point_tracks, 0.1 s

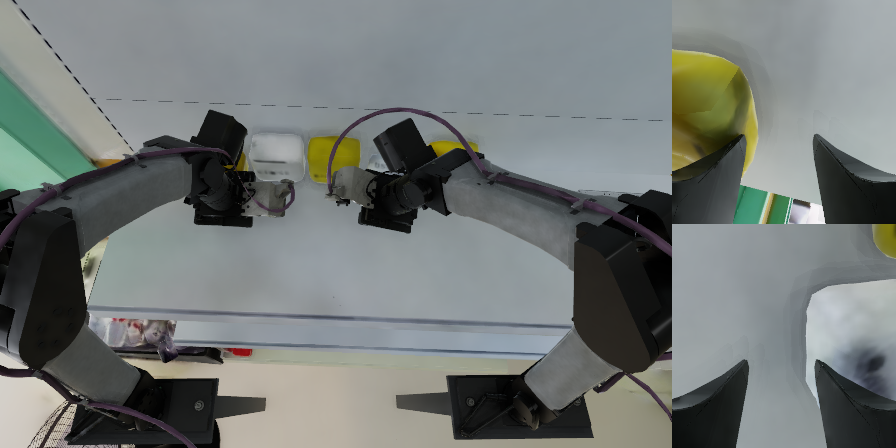R 103 -23 742, -34 15 93, 13 -97 20, 49. L -234 -35 745, 0 19 98, -4 98 -19, 50. Camera 707, 1 -42 -91
0: (422.1, 199.6, 0.631)
1: (386.8, 229.4, 0.735)
2: (390.4, 195.2, 0.749)
10: (195.2, 189.0, 0.628)
11: (215.7, 223.5, 0.739)
12: (219.2, 189.0, 0.752)

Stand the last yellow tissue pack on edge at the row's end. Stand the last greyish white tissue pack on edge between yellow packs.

0: (422.0, 198.8, 0.632)
1: (386.7, 229.1, 0.736)
2: (390.0, 194.9, 0.750)
10: (195.7, 188.8, 0.628)
11: (216.4, 223.2, 0.740)
12: (219.7, 188.9, 0.753)
